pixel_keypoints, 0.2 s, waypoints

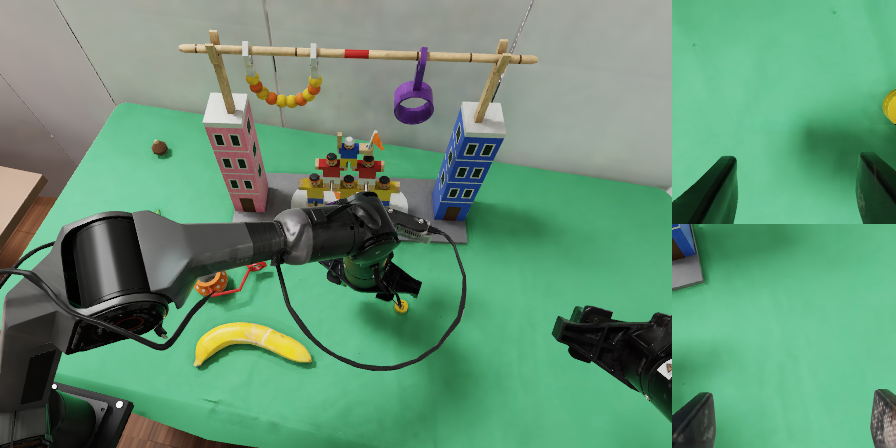R 301 112 478, 18 -12 98, 95 28 -14, 67. L 44 95 700, 5 41 91, 93 31 -19, 50. Camera 724, 0 -51 -86

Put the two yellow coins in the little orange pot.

R841731500734635501821675499 L548561494564607497525583497
